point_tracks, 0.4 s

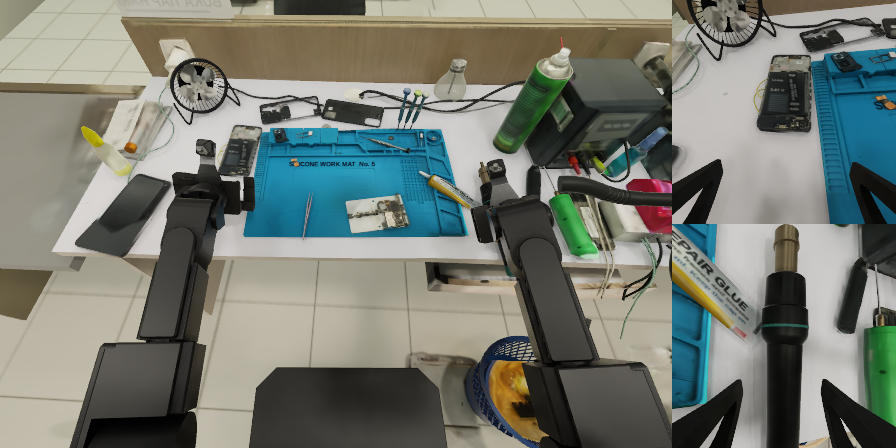R 330 -12 600, 35 -5 94, 91 -23 -35, 60. L -235 -90 628, -7 -46 89, 99 5 10, 99. Base. Camera 569, -1 -50 -87
0: (512.7, 220.5, 0.487)
1: (478.9, 222.8, 0.614)
2: (522.8, 213.5, 0.586)
10: (205.9, 204.2, 0.522)
11: (253.0, 183.2, 0.634)
12: (194.6, 179.4, 0.622)
base: (0.000, 0.000, 0.000)

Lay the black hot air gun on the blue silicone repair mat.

0: (509.0, 220.5, 0.506)
1: (477.6, 223.2, 0.631)
2: (517.8, 214.5, 0.605)
10: (206.0, 204.2, 0.522)
11: (253.1, 183.2, 0.634)
12: (194.8, 179.5, 0.622)
